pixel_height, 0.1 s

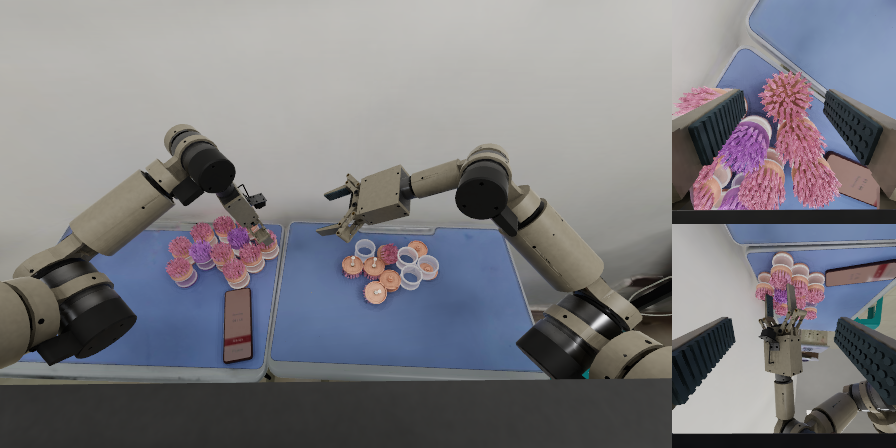R -25 501 401, -78 60 19, -15 11 -98, 76. L -178 633 452, 20 97 13, 56 0 -83, 63. Base. Head 0 53. Camera 722, 0 80 60, 100 0 0

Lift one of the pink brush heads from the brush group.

R323214221500500500500 L263235077500500500499 B500500500 E500500
